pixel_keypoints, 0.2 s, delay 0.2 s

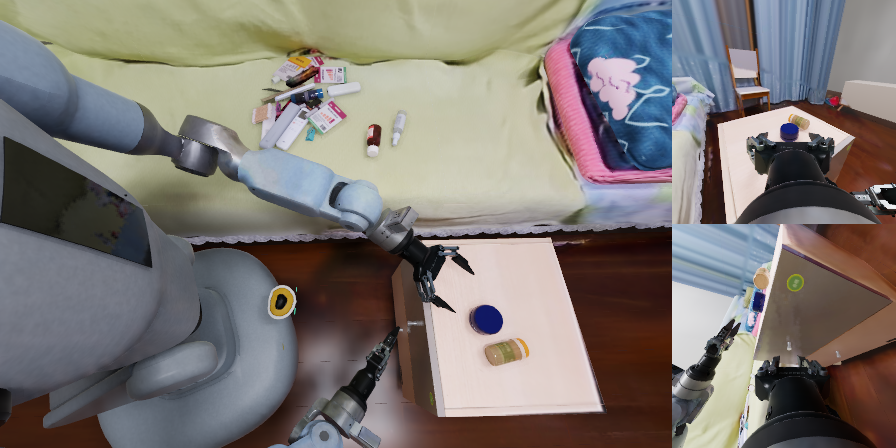R 147 272 758, 61 -57 55, 1 70 72, 41. L 273 146 653, 77 62 12, -56 76 -34, 95. Camera 1082, -1 -41 -91

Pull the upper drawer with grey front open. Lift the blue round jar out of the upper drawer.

R533725500561657504558671497 L591555511619640509642579502
